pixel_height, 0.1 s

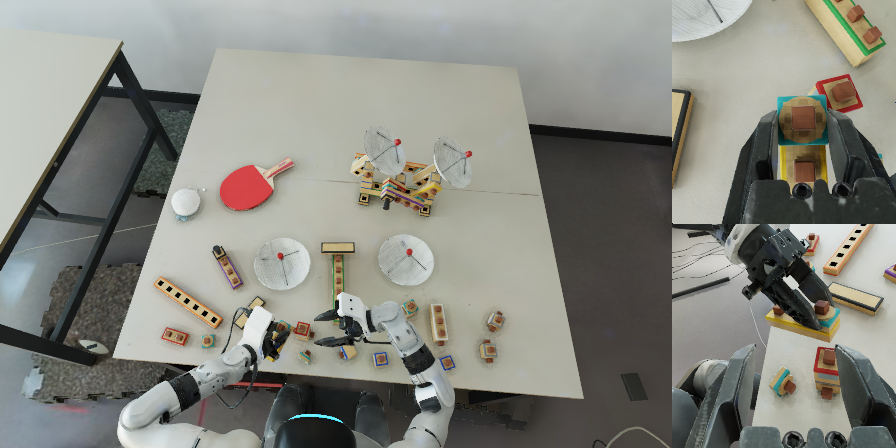R -28 895 201, -94 34 -10, -3 20 98, 51. L -121 963 221, 50 62 61, 85 -20 -50, 31. Camera 1050, 1 88 47, 100 -1 0

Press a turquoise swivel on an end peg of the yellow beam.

R319330154500500500501 L276326077496477508469
